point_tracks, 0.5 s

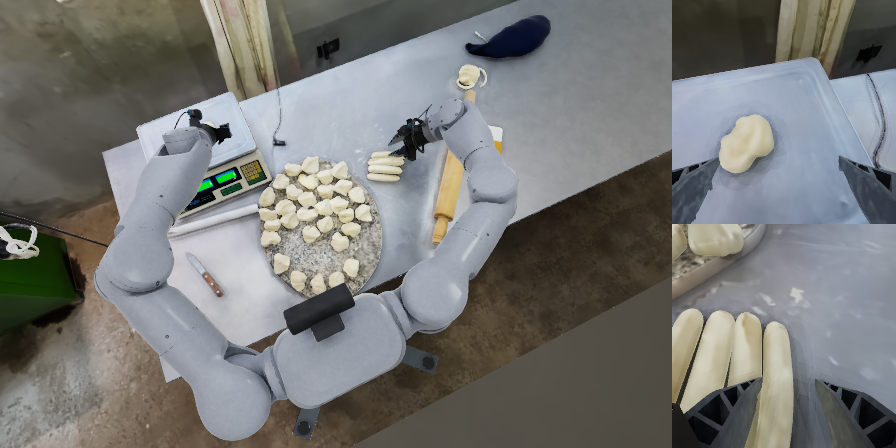R 187 -255 1118, -64 18 75, 4 -96 27, 35. L -370 -275 980, -12 -44 89, 98 -18 5, 81. Camera 1044, -1 -27 -96
0: (420.1, 135.9, 1.028)
1: (390.9, 156.7, 1.111)
2: (390.8, 142.0, 1.125)
10: (202.5, 140.4, 0.873)
11: (229.1, 129.1, 0.983)
12: (195.1, 134.7, 0.978)

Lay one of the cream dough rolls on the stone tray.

0: (419.2, 136.2, 1.040)
1: (390.4, 156.8, 1.123)
2: (390.3, 142.3, 1.138)
10: (226.6, 179.7, 0.856)
11: (261.9, 171.3, 0.960)
12: (228.7, 163.6, 0.966)
